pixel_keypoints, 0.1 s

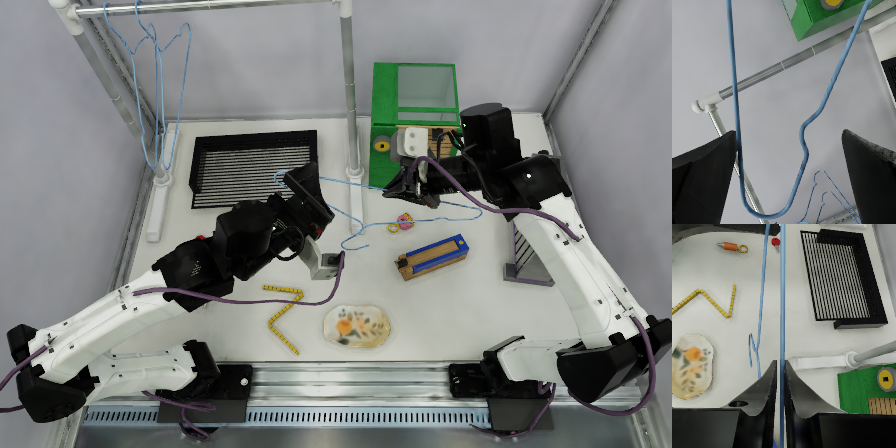R 90 -58 754, -89 6 45, 7 -96 28, 4. L -50 -64 748, 61 -51 61, -35 52 78, 86. Camera 980, -4 -50 -87

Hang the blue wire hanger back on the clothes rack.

R623439500552457501552442499 L419493496461464497479406487
